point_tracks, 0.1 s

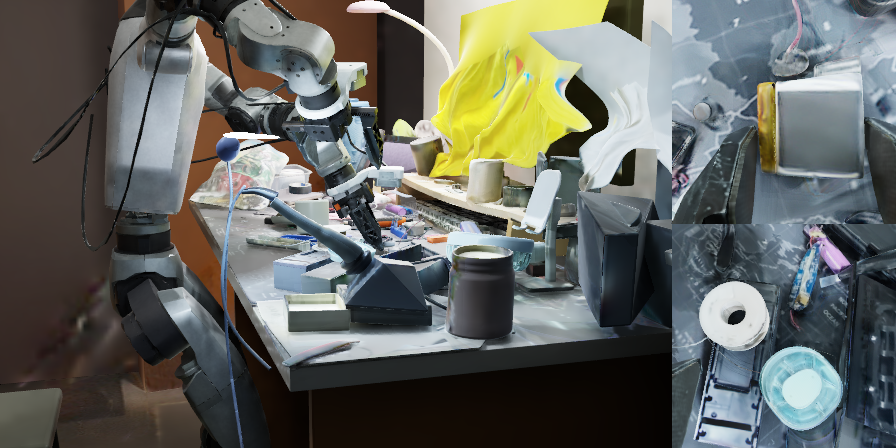R 12 -80 1046, 28 65 71, 90 8 -43, 81. L 65 30 1282, 49 86 11, -8 17 -98, 40. Camera 273, -1 -98 -18
0: (317.7, 89.5, 0.961)
1: (310.8, 159.3, 1.068)
2: (381.9, 163.2, 1.025)
10: (340.1, 176.3, 1.269)
11: (377.0, 246.7, 1.253)
12: (378.1, 239.3, 1.312)

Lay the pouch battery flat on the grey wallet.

0: (317.7, 89.4, 0.962)
1: (310.4, 159.2, 1.069)
2: (382.3, 163.0, 1.025)
10: (340.2, 170.7, 1.269)
11: (377.4, 238.6, 1.273)
12: (377.8, 236.2, 1.292)
